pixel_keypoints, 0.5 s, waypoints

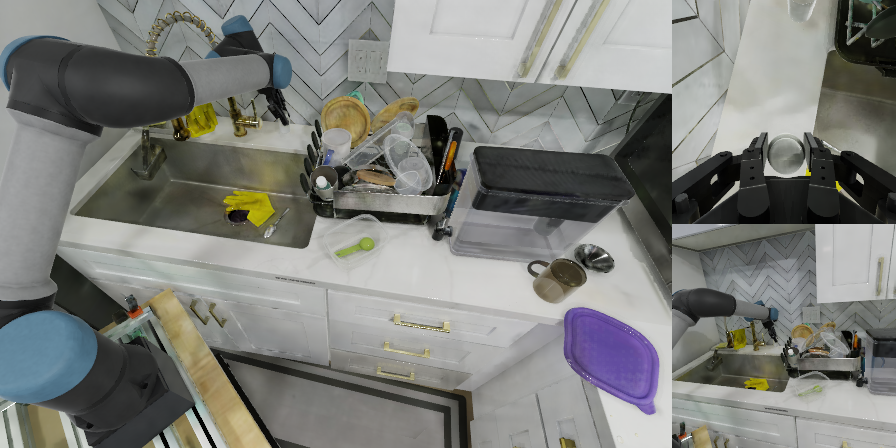R -172 -360 1043, 34 59 73, 3 77 -64, 35. Camera 678, 0 -63 -77

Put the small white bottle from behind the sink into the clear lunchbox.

R417280335436329355440333377
